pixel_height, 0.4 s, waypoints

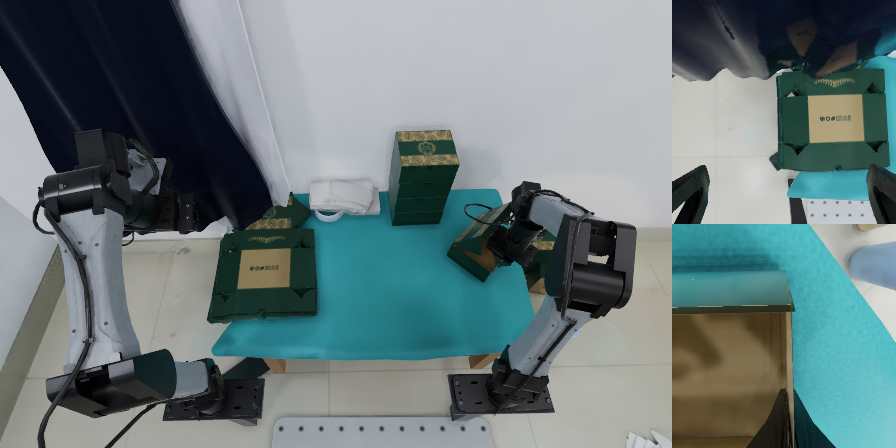R 408 873 447, -1 100 -2, 71 0 -71, 2. L -332 585 402, 1 89 45, 100 -2 2, 98. Camera 903, -2 84 55, 100 2 0

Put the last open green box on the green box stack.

R520225188513522511499 L169217318
